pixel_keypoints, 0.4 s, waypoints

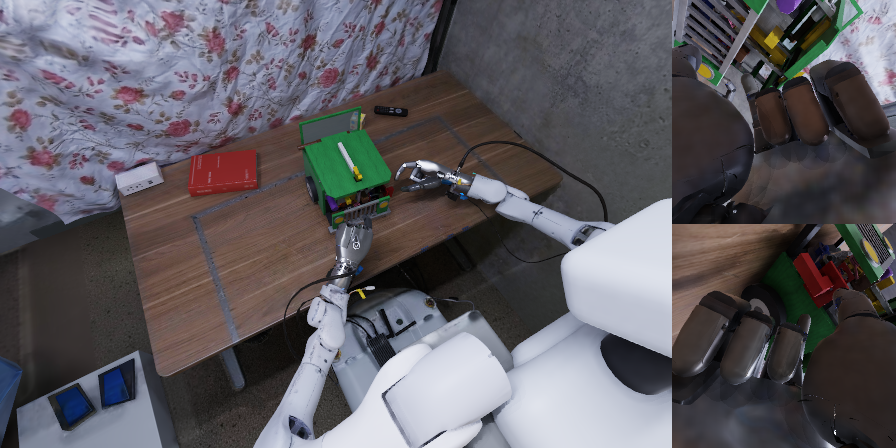R 213 -131 1087, -82 52 26, 36 81 -47, 33, tips -64 -141 232, -64 -184 231, -25 -142 141, -5 -144 132, 11 -151 128. L 69 10 979, -7 -39 92, 5 -92 -38, 42, tips -74 138 217, -75 193 221, -35 149 126, -22 154 116, -3 163 109. Camera 963, 0 -51 -86

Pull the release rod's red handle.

R597410501562434498567448502t500500500i500500500l500500500 L524521512521480511520513513t500501500
